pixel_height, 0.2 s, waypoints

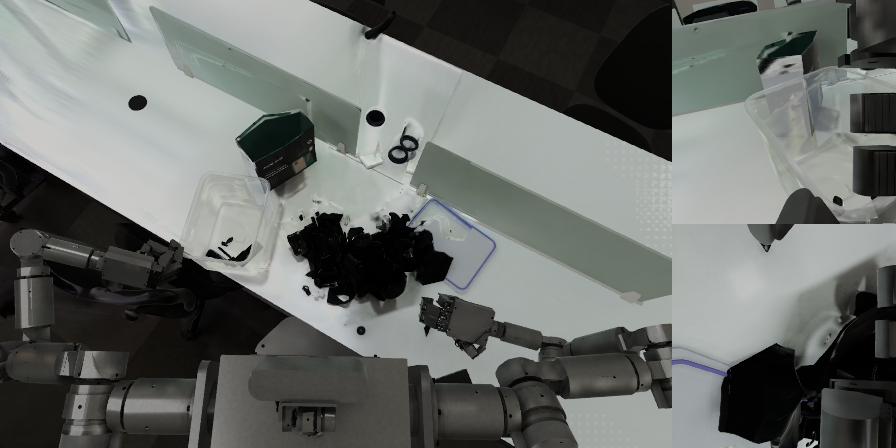R 320 1198 170, -10 97 24, 71 24 -66, 57, tips -59 -58 142, -73 -123 140, -50 -142 139, -6 -90 63. L -454 1072 328, 0 62 78, 100 -1 1, 22, tips -58 92 118, -58 117 115, -34 141 123, -11 105 32. Camera 1348, 1 94 35, 100 -1 0

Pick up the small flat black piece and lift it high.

R442322128494505500480t500489493i508515491m508516492r500500501 L161250276500499500501t500500499i500499499m500499500r500500500
